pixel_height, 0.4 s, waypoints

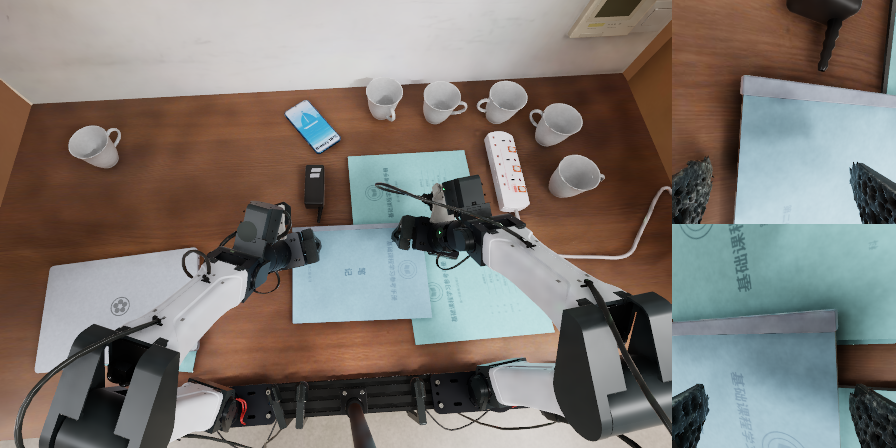R 163 744 250, -38 89 25, 91 40 -6, 84. L -83 749 230, 36 85 38, 90 -42 9, 84. Camera 789, -1 93 36, 100 1 0

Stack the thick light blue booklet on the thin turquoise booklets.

R413242036497500499499 L301251031498499502500
